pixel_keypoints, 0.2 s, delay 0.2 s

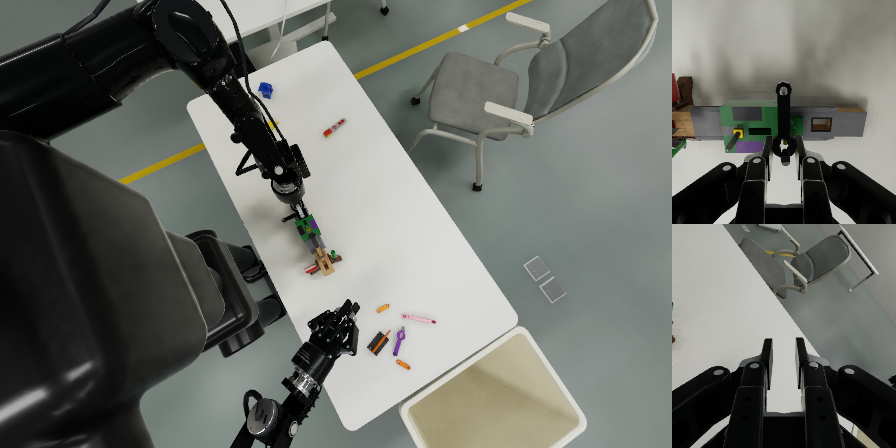R 34 187 602, 58 -66 48, 71 12 -70, 21. L -105 -38 781, 8 39 92, -44 -82 38, 24. Camera 846, 0 -23 -97

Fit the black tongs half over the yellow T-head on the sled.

R482695500509621496521628504 L456452505461476502465488509
